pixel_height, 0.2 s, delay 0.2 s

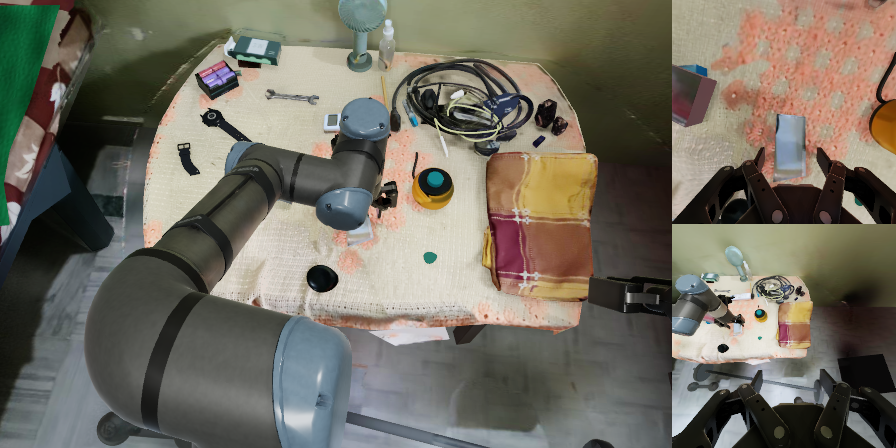R 334 544 196, 3 89 46, 100 0 -7, 88. L 44 928 487, 0 100 -1, 99 0 12, 80. Camera 948, 0 89 45, 100 0 0

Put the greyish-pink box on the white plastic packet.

L336195073501466500499
